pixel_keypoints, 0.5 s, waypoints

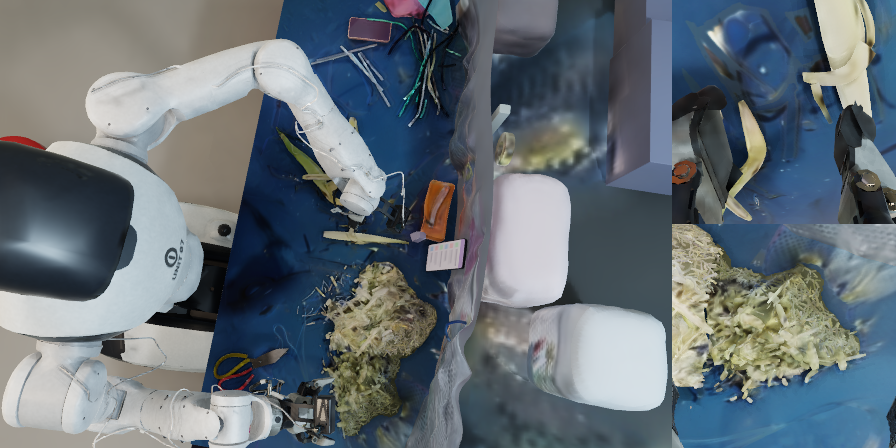R -4 409 1029, 82 13 55, -2 98 -21, 120. L 64 -20 1275, 2 24 97, -43 88 -21, 56. Camera 1315, 0 -22 -98

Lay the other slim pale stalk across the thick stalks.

L527500495522537495525492497
